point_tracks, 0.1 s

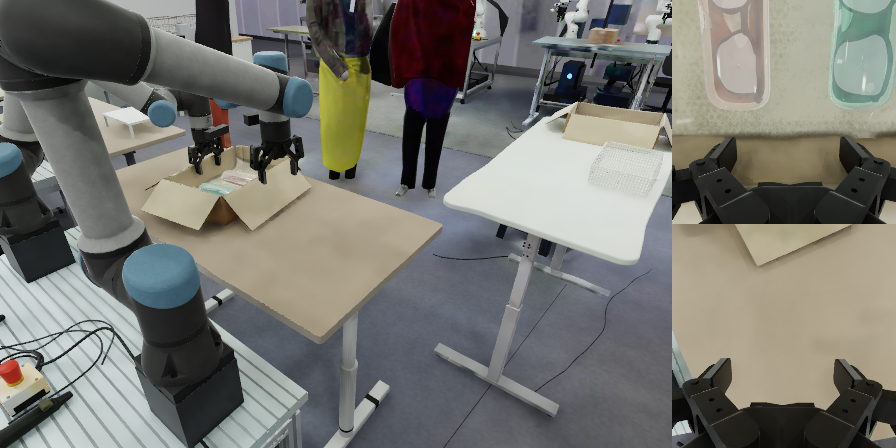R -149 -124 1088, 0 86 51, 79 -31 53, 85. L -453 -200 1482, 0 86 51, -48 45 -75, 85. Camera 664, 0 -86 -52
0: (275.7, 132.2, 1.026)
1: (261.3, 181.9, 1.060)
2: (295.8, 171.8, 1.116)
10: (203.6, 135.5, 1.420)
11: (198.4, 173.3, 1.443)
12: (219.3, 163.0, 1.522)

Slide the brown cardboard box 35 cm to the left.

0: (275.8, 132.2, 1.027)
1: (261.4, 181.9, 1.061)
2: (295.8, 171.8, 1.116)
10: (199.5, 133.6, 1.434)
11: (194.6, 171.1, 1.456)
12: (215.3, 160.9, 1.535)
